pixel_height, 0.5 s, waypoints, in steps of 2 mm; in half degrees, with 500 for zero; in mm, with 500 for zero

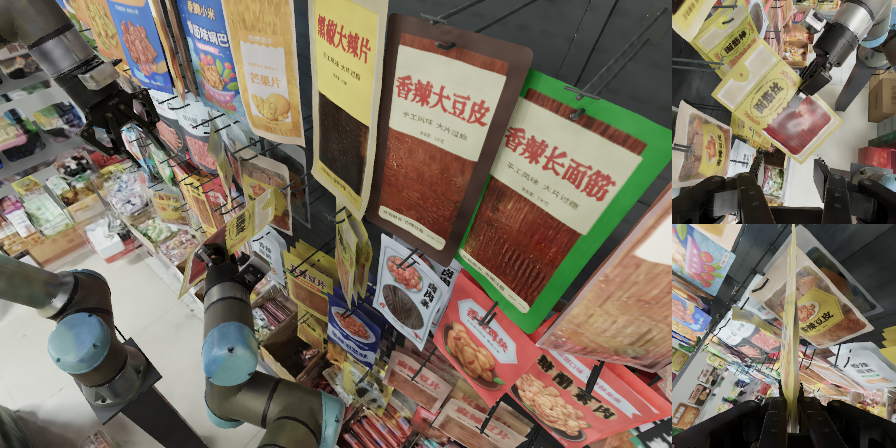R -226 620 503, -26 32 91, 62 78 -9, 7. L -345 436 576, 37 92 -10, -55 13 -82, 50. Camera 1816, 0 73 68, 100 -1 0

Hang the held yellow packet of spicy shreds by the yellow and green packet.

R237238602498500505493 L104134706480435477500
